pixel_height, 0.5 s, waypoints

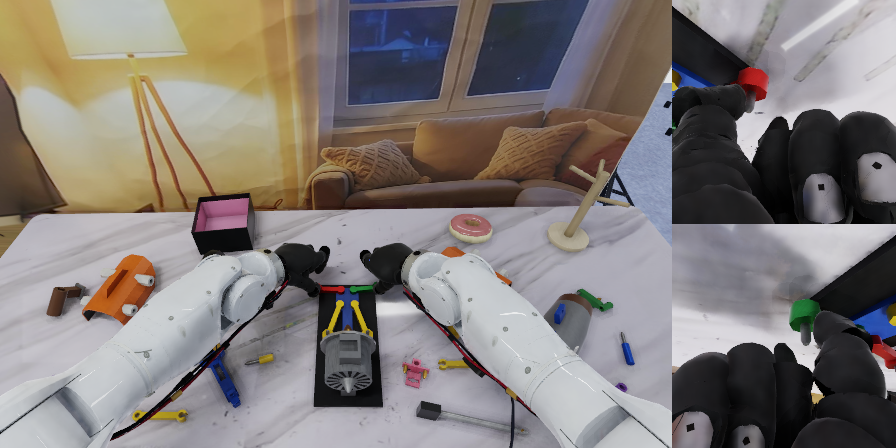R 76 667 511, -26 96 6, 4 7 -100, 30, tips -58 -110 191, -46 -149 201, -50 -116 104, -25 -109 113, -14 -106 108. L -53 662 512, 51 86 3, 6 -8 100, 29, tips -23 118 209, -9 145 208, -23 116 122, -2 109 119, 11 106 111. Camera 703, -1 70 71, 100 2 0

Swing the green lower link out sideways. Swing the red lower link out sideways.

R378275041500497500499 L316274047500503500500
